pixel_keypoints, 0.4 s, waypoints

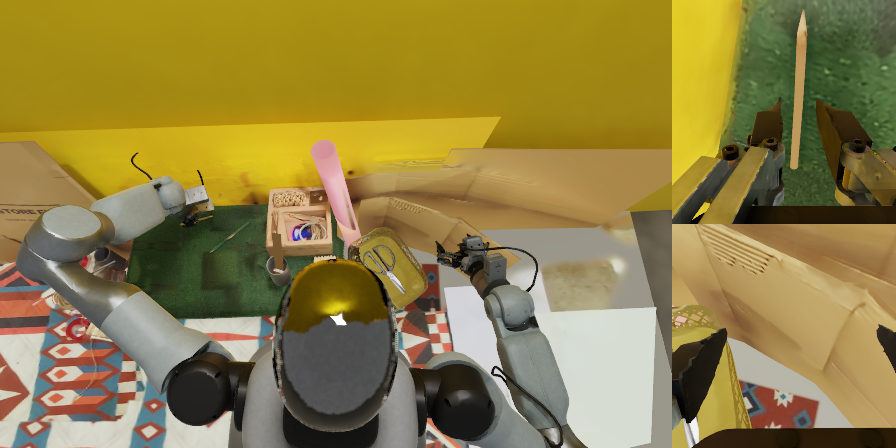R 334 41 1164, -20 -50 85, 97 -22 10, 92. L -456 -16 1314, -8 19 98, 30 94 -16, 21. Camera 1232, 2 -38 -92

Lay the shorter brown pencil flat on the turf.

L351481503363500504360486502
